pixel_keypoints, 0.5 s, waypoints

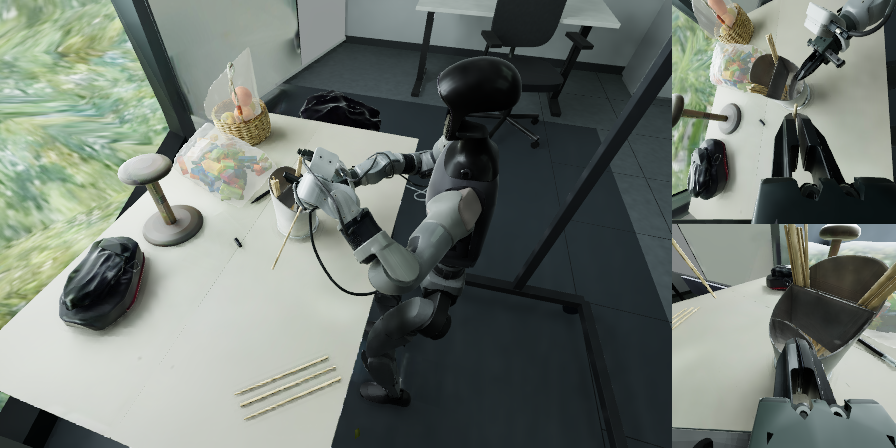R -61 -70 949, -91 41 -7, -36 -68 64, 0. L -61 -68 765, -16 -7 99, 90 41 17, 3. Camera 757, 0 -69 -72

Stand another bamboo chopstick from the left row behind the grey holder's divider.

R517437504480468507477461507 L459370517457340485450340486
